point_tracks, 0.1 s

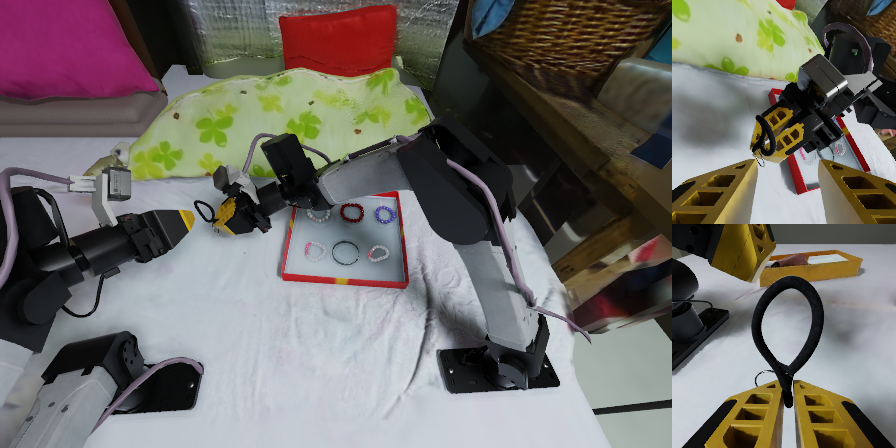R -226 -3 538, -90 43 -2, -36 -73 59, 4. L -255 -9 448, 53 -40 74, 80 -6 -60, 38. Camera 542, 4 -62 -78
0: (276.6, 196.4, 0.541)
1: (221.8, 226.9, 0.531)
2: (220.4, 218.0, 0.545)
10: (92.4, 253.9, 0.359)
11: (188.4, 217.2, 0.431)
12: (172.3, 219.6, 0.466)

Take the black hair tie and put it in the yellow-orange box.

0: (276.6, 196.4, 0.541)
1: (221.7, 226.1, 0.532)
2: (220.5, 218.7, 0.544)
10: (94.2, 253.6, 0.361)
11: (189.5, 217.2, 0.434)
12: (173.0, 219.8, 0.468)
